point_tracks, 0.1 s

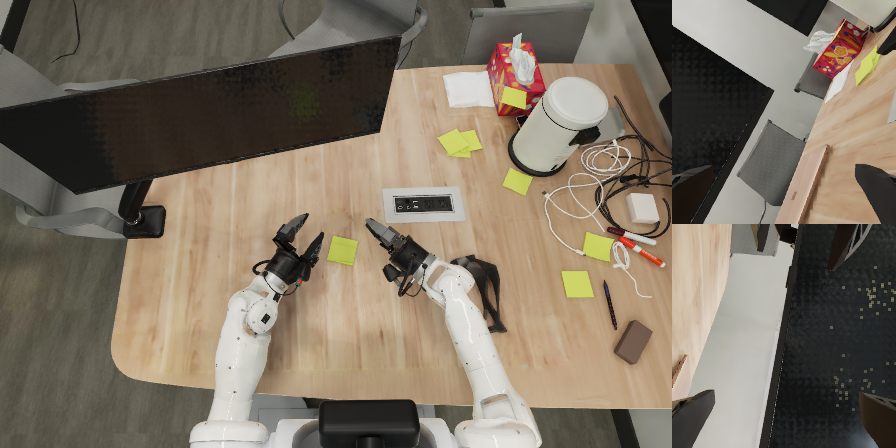R 91 -1 1077, -77 -61 18, -10 -16 -98, 80. L -62 8 1075, 55 -76 35, 40 61 69, 80. Camera 1164, 1 -42 -91
0: (410.2, 253.0, 1.055)
1: (372.5, 226.5, 1.125)
2: (371.7, 220.1, 1.028)
10: (283.3, 264.7, 1.033)
11: (319.9, 238.6, 1.109)
12: (302.6, 214.9, 1.040)

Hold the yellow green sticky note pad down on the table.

0: (412.6, 256.5, 1.058)
1: (374.9, 233.1, 1.137)
2: (372.9, 223.9, 1.042)
10: (282.4, 260.1, 1.030)
11: (319.1, 240.6, 1.117)
12: (305.3, 212.7, 1.056)
